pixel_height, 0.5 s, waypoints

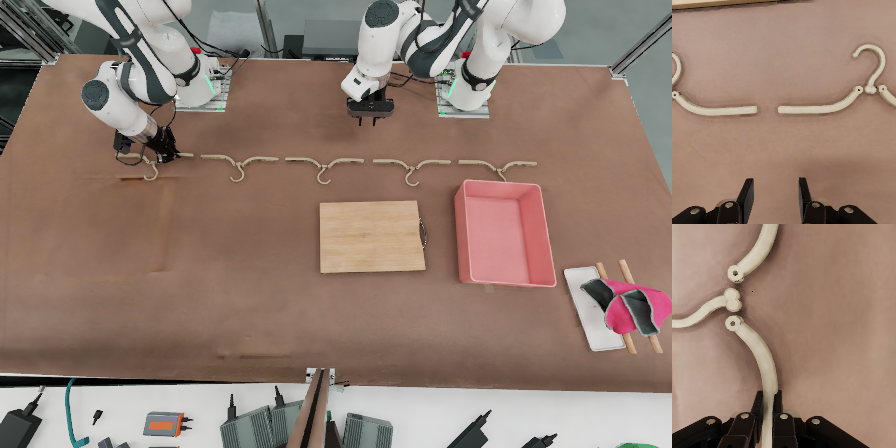R -568 908 568, 1 99 15, 1 -15 99, 11. L 104 781 610, 0 100 0, -100 0 5, 41. Camera 932, 0 95 32, 100 0 0

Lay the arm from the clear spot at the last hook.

R176154021501499501489 L367122151500500500501
